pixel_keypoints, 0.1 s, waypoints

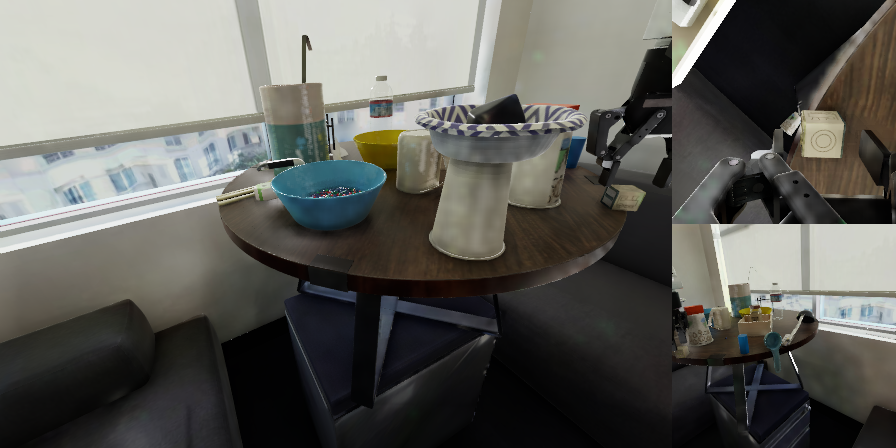R 420 -62 383, 8 88 46, -95 -7 30, 59. Camera 196, -7 -88 -47

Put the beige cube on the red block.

R829315528822452527757449522
